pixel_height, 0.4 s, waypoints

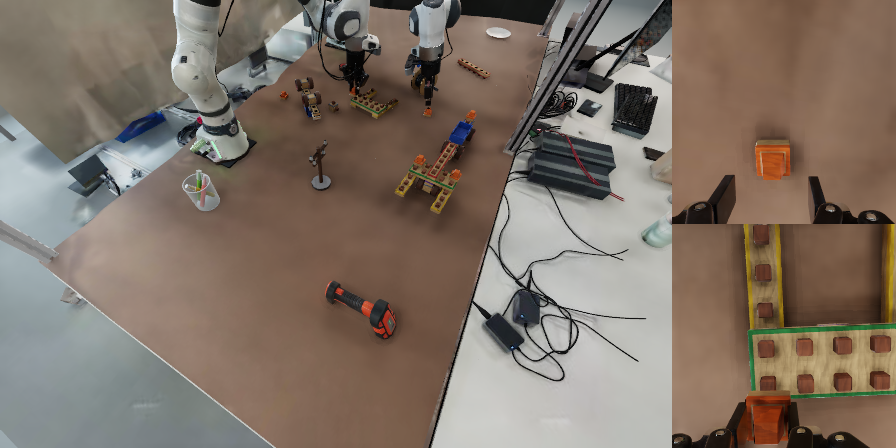R 71 685 1185, 1 100 -2, 72 -2 -70, 31. L 391 695 1121, 20 98 -6, 30 0 95, 54. Camera 765, -1 83 56, 100 2 0

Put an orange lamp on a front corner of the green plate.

R356091074503497502469 L429099073500500500499
